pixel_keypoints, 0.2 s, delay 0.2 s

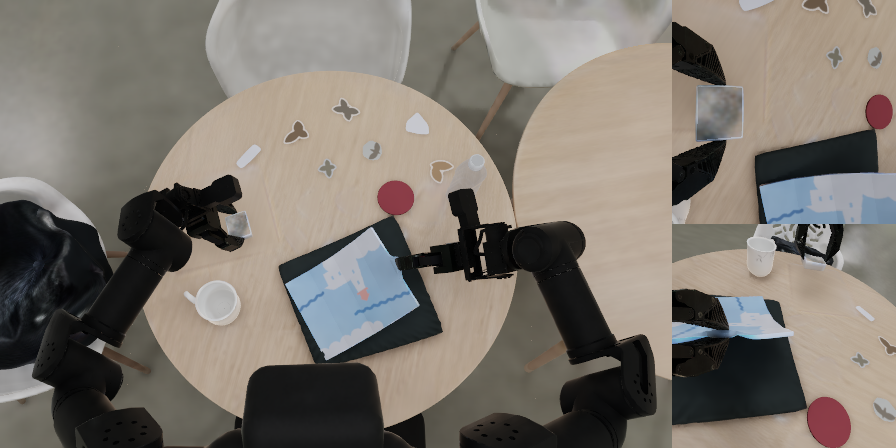R 139 82 1287, -63 13 76, 76 -9 64, 9. L -223 7 1375, 41 17 90, 30 90 -31, 63. Camera 1427, -1 -32 -95

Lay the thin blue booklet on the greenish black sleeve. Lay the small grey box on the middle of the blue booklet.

R612556542571563547577561541 L372491500406517504401492495
